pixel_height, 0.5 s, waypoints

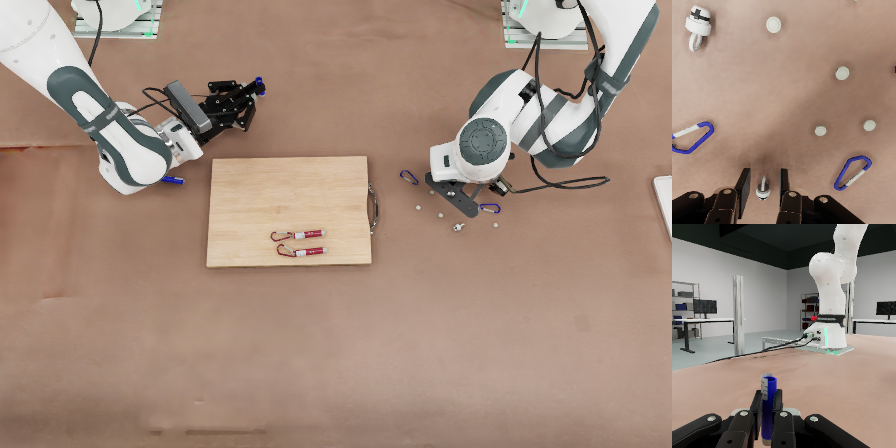R -161 944 618, 78 -1 62, 62 1 -78, 13. L 310 1011 444, 24 94 25, -72 0 69, 28. Camera 1030, 0 95 32, 100 0 0

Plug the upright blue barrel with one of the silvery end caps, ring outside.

R258087086500500500487 L479177019500502500499
